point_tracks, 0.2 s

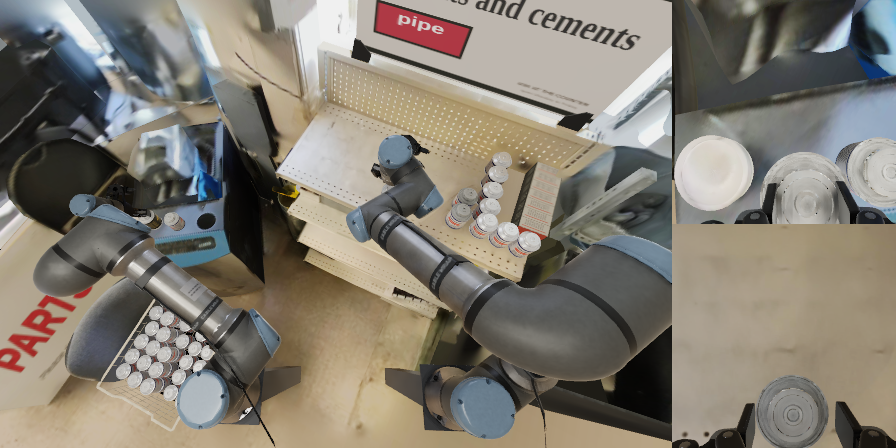R 187 -132 991, 18 10 98, 89 41 -21, 59. L -823 -40 1315, 3 7 100, 100 -1 -3, 42. Camera 979, -2 -40 -91
0: (394.2, 173.1, 0.874)
1: (382.8, 178.3, 0.999)
2: (405.4, 187.7, 0.983)
10: (123.5, 211.5, 1.195)
11: (150.7, 214.6, 1.314)
12: (136.5, 214.8, 1.316)

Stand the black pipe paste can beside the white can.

0: (394.4, 172.7, 0.872)
1: (382.8, 177.8, 0.998)
2: (405.5, 187.3, 0.982)
10: (122.0, 211.0, 1.190)
11: (144.8, 214.1, 1.309)
12: (139.8, 214.2, 1.310)
